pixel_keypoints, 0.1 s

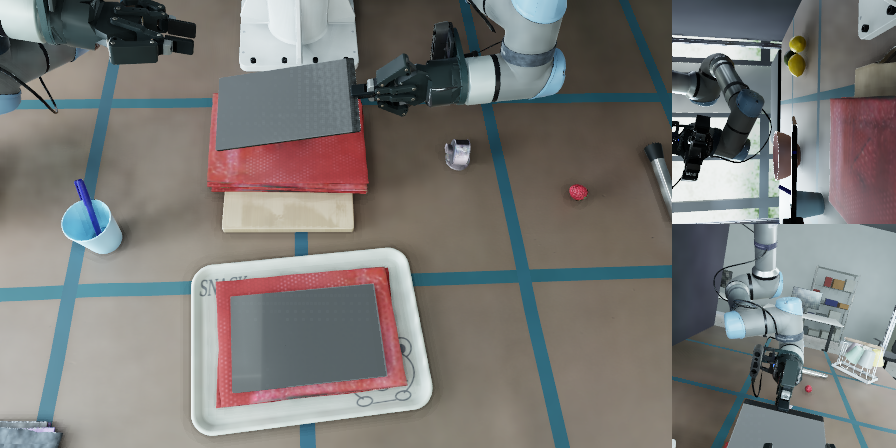R -210 -262 665, 96 8 27, 10 80 -59, 39. L 37 -221 788, -99 8 7, 10 41 91, 4. Camera 799, 5 -41 -91

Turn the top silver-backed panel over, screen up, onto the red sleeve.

R260197502355190481350255524 L587292502518318519516308526
